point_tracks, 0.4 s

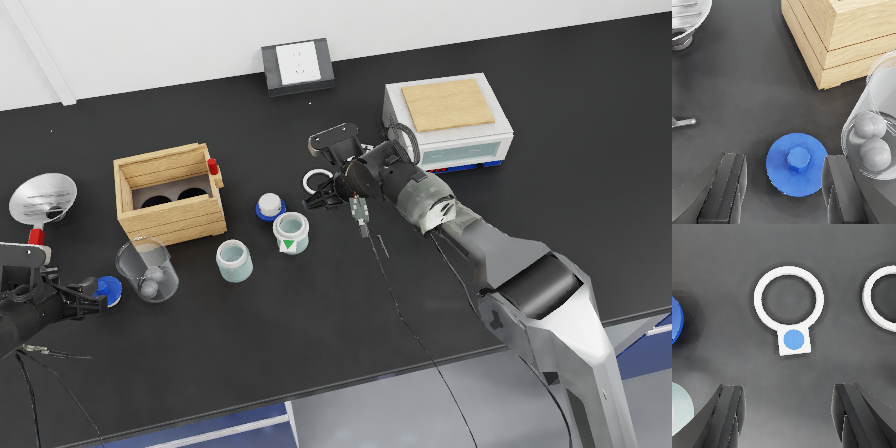R 7 -57 889, -25 8 97, 87 -43 26, 42. L -387 87 756, 4 -23 97, 100 7 -2, 36. Camera 778, 0 -57 -82
0: (360.4, 179.9, 0.773)
1: (324.3, 198.5, 0.881)
2: (355.3, 183.6, 0.897)
10: (19.1, 317.4, 0.640)
11: (89.8, 285.2, 0.756)
12: (52.1, 282.4, 0.757)

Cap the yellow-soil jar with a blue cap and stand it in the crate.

0: (366.2, 176.2, 0.801)
1: (324.9, 194.0, 0.903)
2: (354.0, 177.9, 0.924)
10: (29.8, 323.5, 0.653)
11: (99.9, 294.0, 0.769)
12: (63.3, 291.1, 0.772)
